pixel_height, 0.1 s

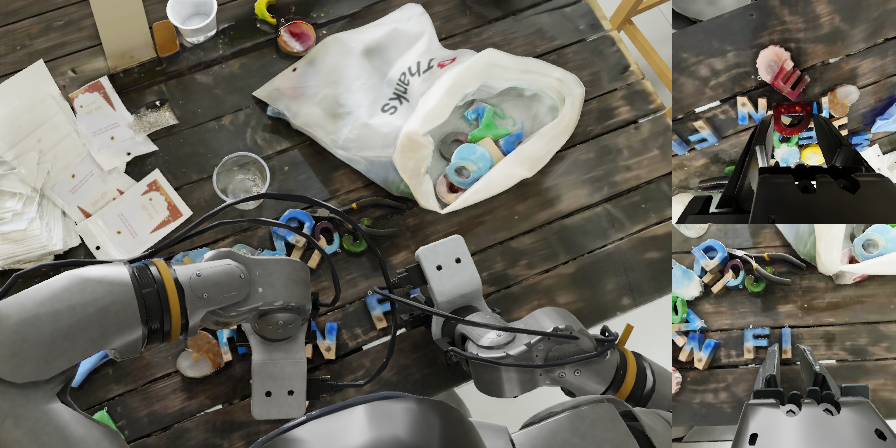R 104 656 129, -21 86 47, 94 5 34, 20. L -69 643 75, -12 98 -13, -99 -12 -6, 41. Camera 701, 0 95 32, 100 0 0

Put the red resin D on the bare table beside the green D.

R423301044500495500499 L267348058500495500459
